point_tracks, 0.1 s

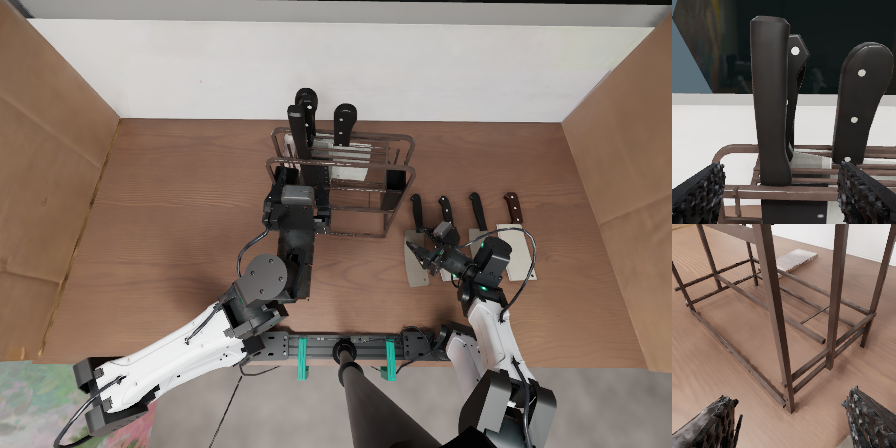R 210 35 793, -69 -50 52, 70 -65 30, 49. L -57 -79 509, 6 -97 22, 100 6 -2, 57. Camera 895, 1 -38 -93
0: (459.0, 264.0, 0.731)
1: (408.9, 246.5, 0.783)
2: (425.4, 228.8, 0.804)
10: (295.4, 247.9, 0.482)
11: (325.1, 177.5, 0.508)
12: (278.7, 174.9, 0.510)

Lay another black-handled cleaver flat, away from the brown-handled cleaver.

0: (458.5, 265.5, 0.728)
1: (407.4, 248.9, 0.775)
2: (423.5, 230.0, 0.796)
